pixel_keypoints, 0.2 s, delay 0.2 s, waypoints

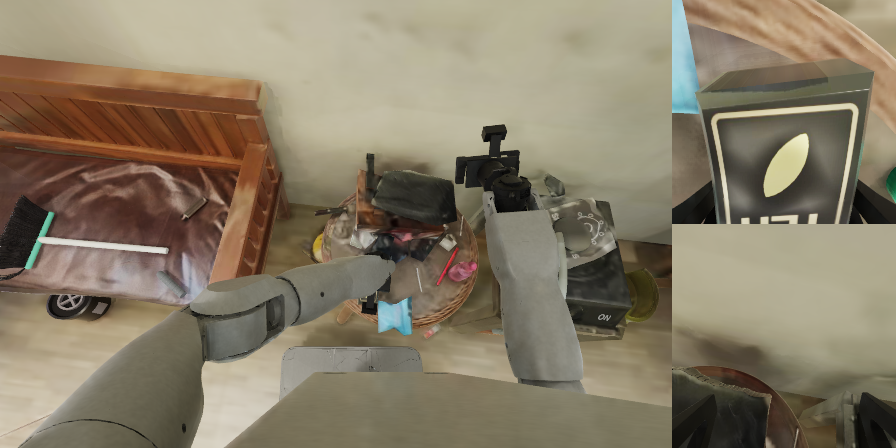R 352 -161 817, 8 -52 85, 99 -8 -14, 89. L 106 187 1045, 0 37 93, -99 -13 5, 65. Base. Head 0 68. Camera 1092, 0 -37 -93

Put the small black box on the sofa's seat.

L536570446520582452543586453 B500500501
